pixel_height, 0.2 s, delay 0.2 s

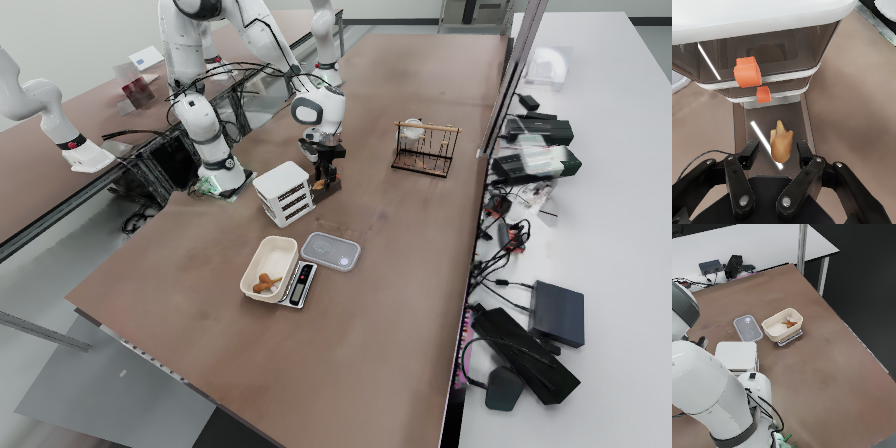R -135 722 833, -25 96 -15, -50 0 87, 59. Camera 744, -8 76 65, 99 10 0

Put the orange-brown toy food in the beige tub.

R322185021500500500497
